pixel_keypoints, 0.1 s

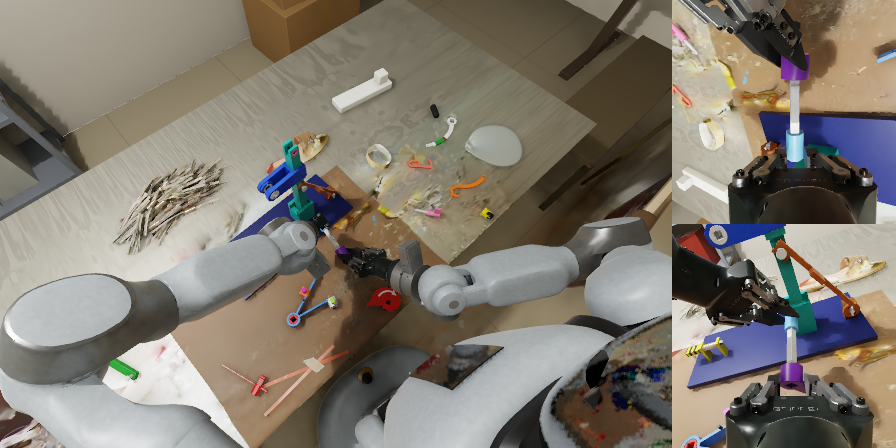R 20 74 903, -64 -20 74, 74 -40 54, 28. L -43 -3 931, 17 -16 97, -75 62 23, 20. Camera 960, 0 -44 -90

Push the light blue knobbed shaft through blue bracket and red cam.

R542563500505545508511540492 L472508501481500499486493504
